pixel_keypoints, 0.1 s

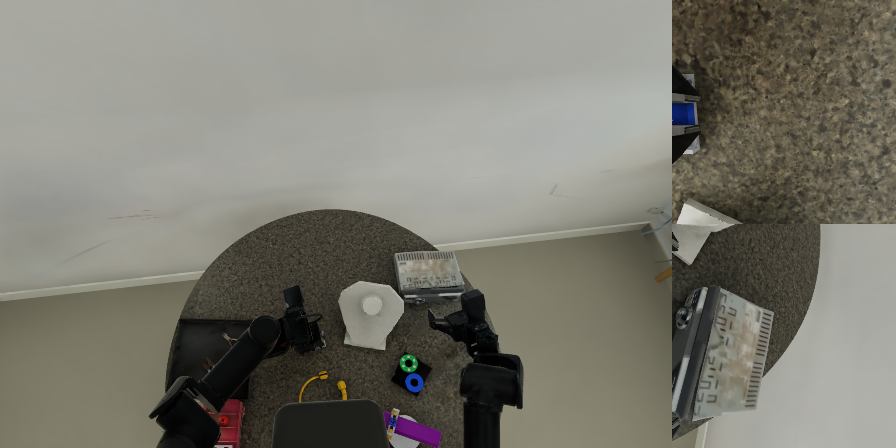R 297 212 1274, -26 -40 88, 95 -27 16, 107. L -62 346 1357, 16 44 88, 95 -31 -2, 17. Camera 1388, 1 -48 -88

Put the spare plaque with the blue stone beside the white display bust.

L469667505481679505475682505
